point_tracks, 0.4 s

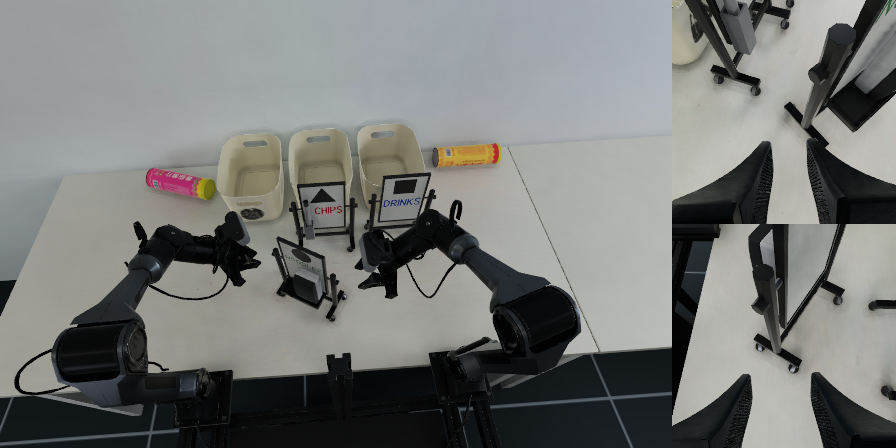R 62 120 843, -61 51 61, -12 -82 56, 43. L -202 85 882, 58 22 78, 43 73 -53, 23. Camera 941, -3 -55 -84
0: (399.7, 251.8, 0.770)
1: (364.9, 287.9, 0.826)
2: (360.4, 263.6, 0.861)
10: (210.9, 250.8, 0.788)
11: (255.6, 265.9, 0.871)
12: (250.1, 252.0, 0.893)

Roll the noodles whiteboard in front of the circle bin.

0: (401.0, 251.1, 0.767)
1: (364.6, 285.8, 0.824)
2: (361.2, 260.9, 0.859)
10: (213.1, 260.6, 0.781)
11: (258.7, 276.3, 0.860)
12: (254.6, 260.9, 0.882)
